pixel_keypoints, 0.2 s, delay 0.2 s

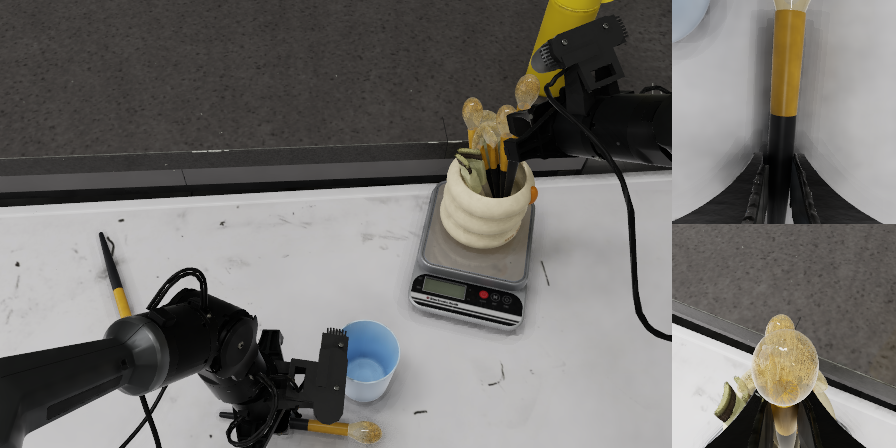R 201 -111 672, -37 -21 91, 88 -39 27, 13. L -63 220 710, 17 58 79, -10 81 -58, 12. Camera 717, 0 -59 -81

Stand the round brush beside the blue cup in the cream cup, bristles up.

R756391549665387543684373541 L410714444443797454446770445
